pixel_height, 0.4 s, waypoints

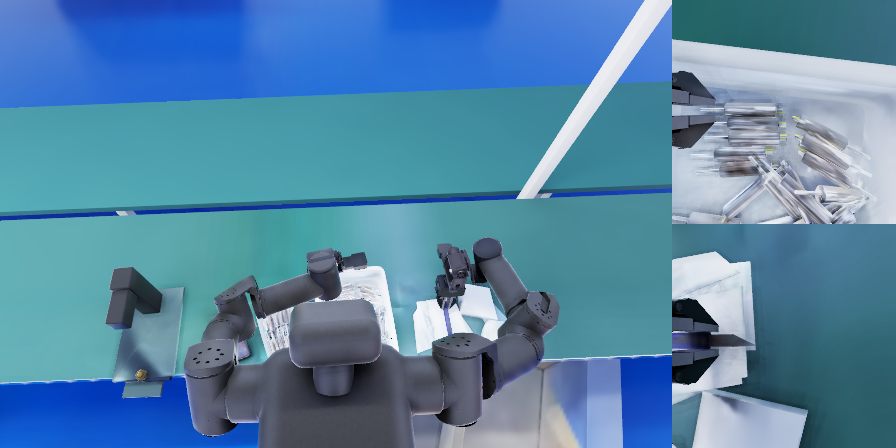R 338 1250 453, 0 97 -25, 100 0 3, 16. L -39 1254 520, 7 100 2, 21 1 -98, 9. Camera 1290, -2 85 52, 100 2 0

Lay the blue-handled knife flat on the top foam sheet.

R445304038500500500484 L332286037500500500499
